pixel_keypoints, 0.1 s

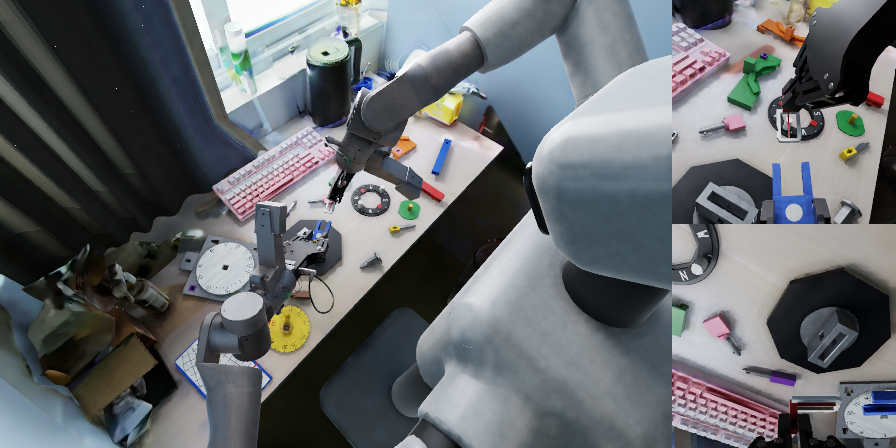R -8 -63 751, -27 37 89, -30 84 -44, 4. L -40 27 711, 38 -47 79, 92 13 -37, 27. Camera 798, 0 -52 -85

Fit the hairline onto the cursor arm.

R512418498497456496495465500 L452569500485520507477518493
